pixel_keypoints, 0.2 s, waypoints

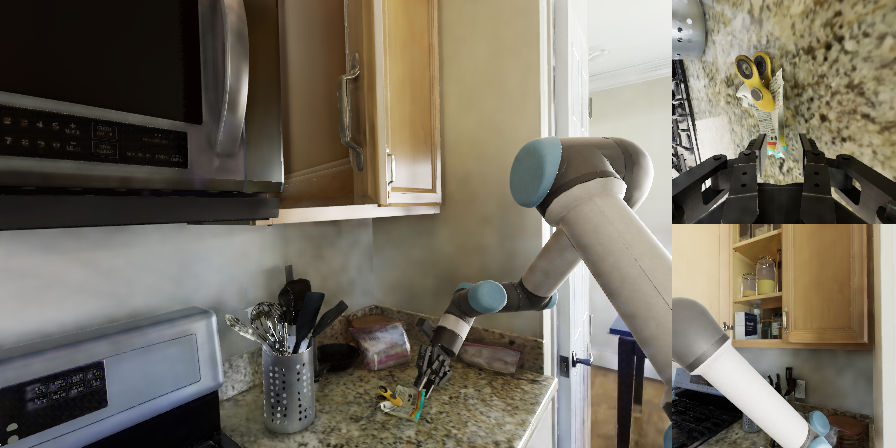R 220 412 858, -56 74 -37, 61 67 42, 29. Camera 497, -3 -100 -4

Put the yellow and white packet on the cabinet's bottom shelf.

R605685494580741495589752491
